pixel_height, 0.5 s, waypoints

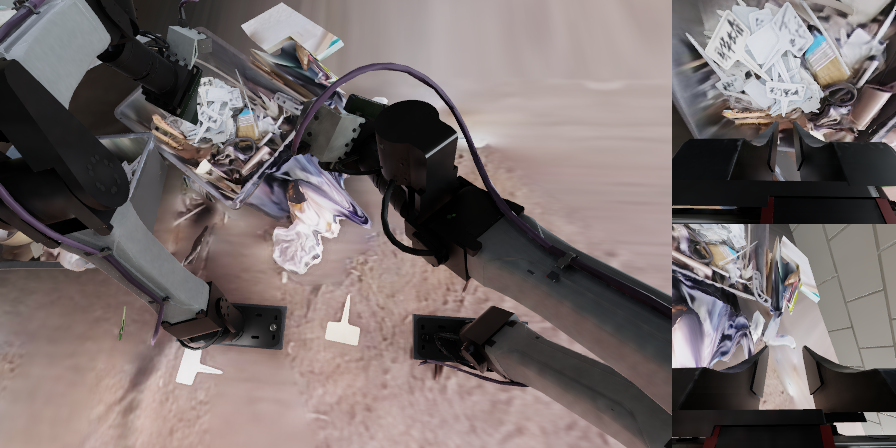R 17 383 286, -46 31 83, 47 -71 52, 53. L -338 482 395, 11 95 30, 86 6 -51, 23. Camera 573, -5 95 29, 100 5 0

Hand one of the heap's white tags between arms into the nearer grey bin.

R269099199567435478482 L189111091503505499499
